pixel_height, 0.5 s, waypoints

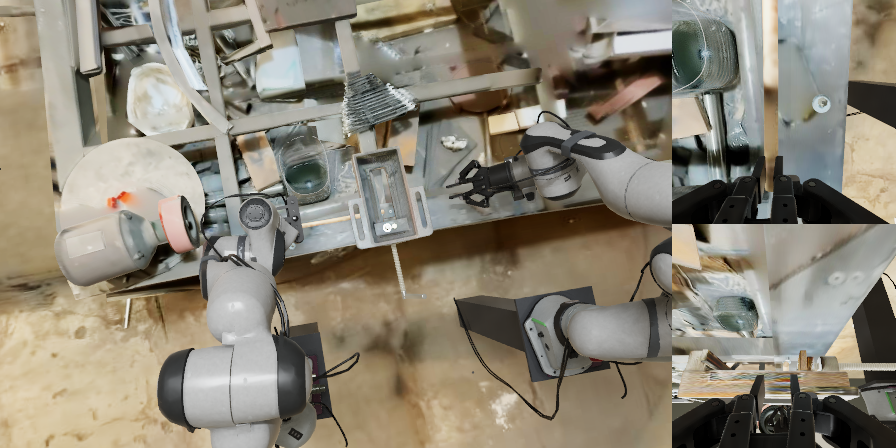R 331 1274 234, -79 59 -16, 20 0 -98, 27. L -185 1311 128, -5 100 -1, 17 0 -98, 12. Camera 1361, 0 99 11, 100 0 0

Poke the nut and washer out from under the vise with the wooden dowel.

R453192087500500500499 L270230049500500501489
